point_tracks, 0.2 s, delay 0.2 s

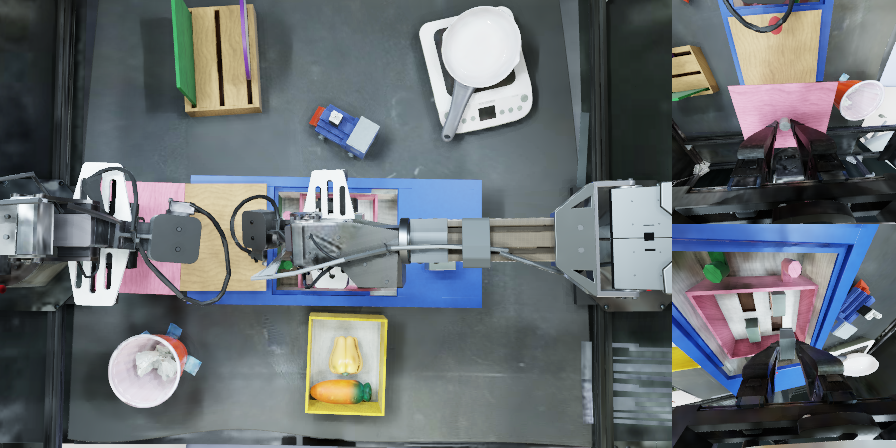R 20 -4 757, 19 -11 98, -1 -99 -11, 21. L -251 16 649, 3 6 100, -4 100 -6, 15. Camera 848, 1 -6 -100
0: (333.4, 231.4, 0.640)
1: (350.1, 235.4, 0.759)
2: (349.9, 207.2, 0.755)
10: (82.2, 233.0, 0.530)
11: (131.4, 251.3, 0.648)
12: (133.0, 222.6, 0.650)

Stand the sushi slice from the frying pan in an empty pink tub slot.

0: (334.2, 234.8, 0.655)
1: (351.4, 230.7, 0.773)
2: (351.1, 217.1, 0.771)
10: (90.9, 231.0, 0.539)
11: (133.9, 243.2, 0.658)
12: (134.7, 227.2, 0.659)
